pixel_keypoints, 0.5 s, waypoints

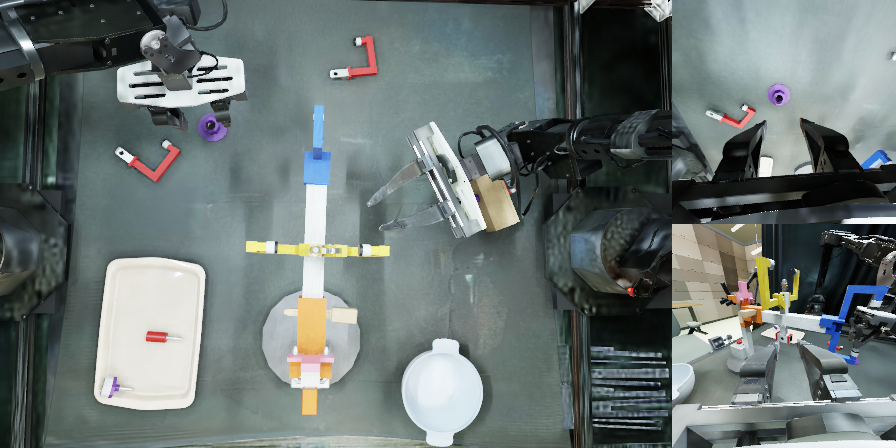R 57 -13 551, -88 44 -18, -45 -89 0, 27. L -189 -146 625, -2 15 99, 100 -9 3, 50. Camera 699, 5 -7 -100

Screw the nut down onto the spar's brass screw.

R623425499554511499536457499 L341290512392331513341348508
